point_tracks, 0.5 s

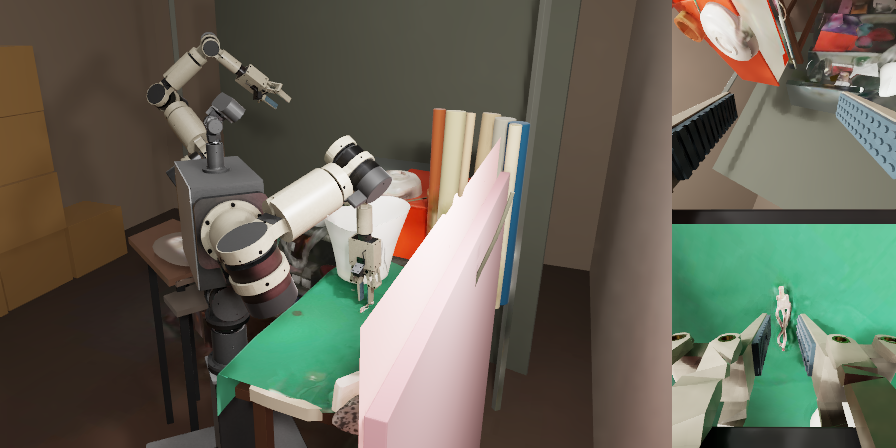R 85 206 1559, 4 92 39, -81 -20 55, 23. L -188 -429 1961, 71 48 51, -62 10 78, 76. Camera 766, 0 -94 -34
0: (365.2, 258.8, 1.511)
1: (372.2, 298.7, 1.547)
2: (359.5, 294.5, 1.570)
10: (256.8, 83.4, 1.900)
11: (276.1, 107.5, 1.998)
12: (290.7, 100.3, 1.924)

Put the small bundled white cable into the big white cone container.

0: (364.5, 260.6, 1.512)
1: (371.9, 300.3, 1.549)
2: (359.1, 296.2, 1.572)
